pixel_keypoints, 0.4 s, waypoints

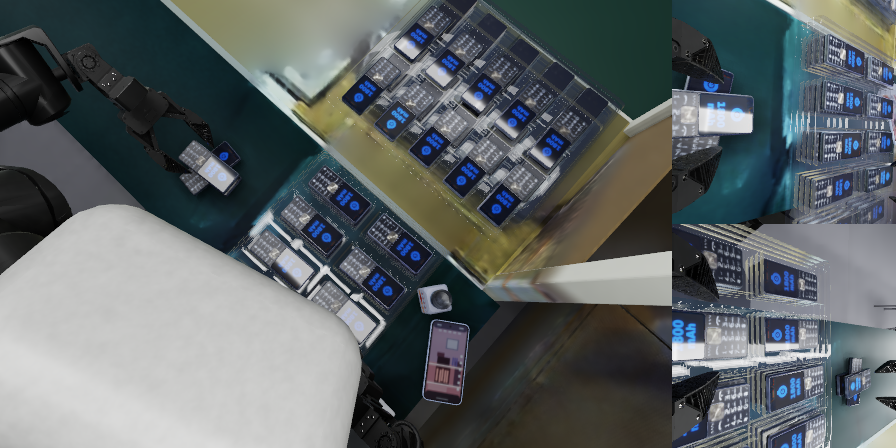R -47 231 776, -55 -36 76, 66 -74 12, 70. L -278 -134 848, 56 55 62, -61 78 -13, 64. Camera 891, 0 -17 -99

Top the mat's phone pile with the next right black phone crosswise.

R510742543459709538492653539 L317341500351428499380378501
